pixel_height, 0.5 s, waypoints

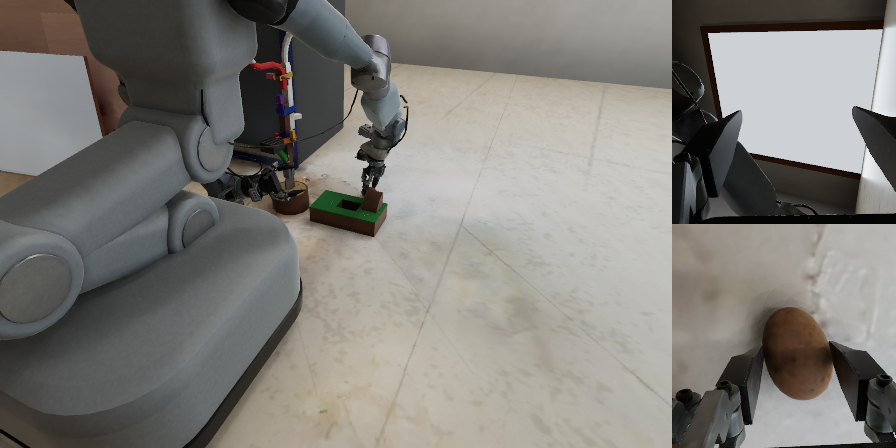R 126 726 1311, -13 98 15, 70 -2 71, 45. L -104 521 1008, 87 -34 -37, 31 94 -14, 72. Camera 755, 0 56 83, 100 0 0

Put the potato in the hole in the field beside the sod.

R369189038500500500455 L299179235500500500499
